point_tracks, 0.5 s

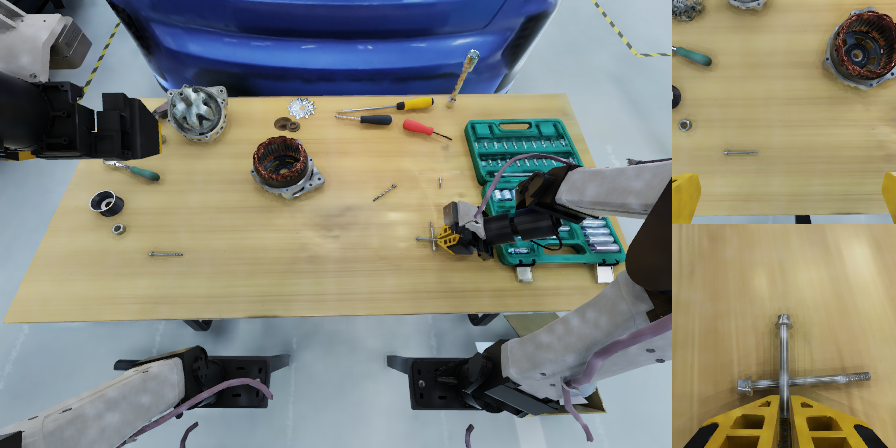R 233 35 580, -70 22 67, 13 -89 43, 4. L -271 -96 313, 0 -3 100, 100 -2 0, 94. Camera 557, 0 -41 -91
0: (506.0, 228.5, 0.499)
1: (443.6, 245.2, 0.574)
2: (443.1, 235.2, 0.585)
10: (-38.2, 96.9, 0.193)
11: (153.5, 141.4, 0.313)
12: (56.0, 142.9, 0.313)

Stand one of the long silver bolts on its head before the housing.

0: (504.6, 203.9, 0.431)
1: (440.5, 228.6, 0.521)
2: (439.2, 219.0, 0.528)
10: (-210.2, 68.0, 0.148)
11: (83.2, 123.4, 0.272)
12: (-38.9, 139.6, 0.263)
